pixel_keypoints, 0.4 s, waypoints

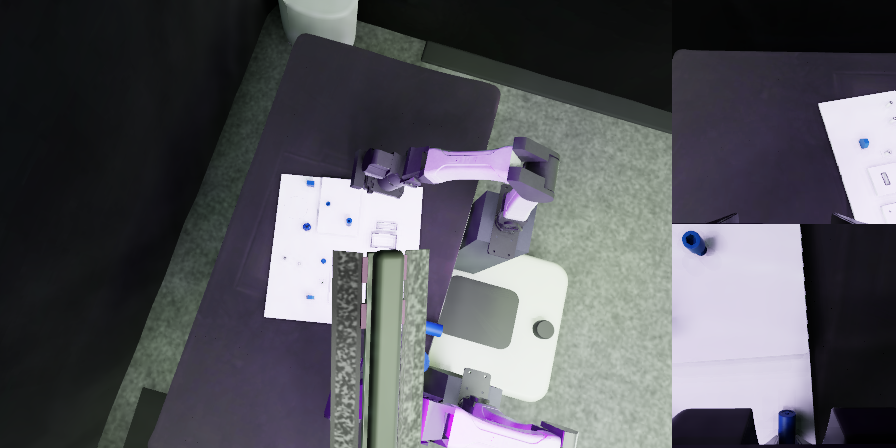R 139 -88 1361, -33 13 93, 16 -97 20, 11. L 14 336 1080, -71 -7 70, 28 -94 20, 73. Camera 1338, 1 -20 -98

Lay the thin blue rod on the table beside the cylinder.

R584447433560467439561456438 L551762500513703500501769500
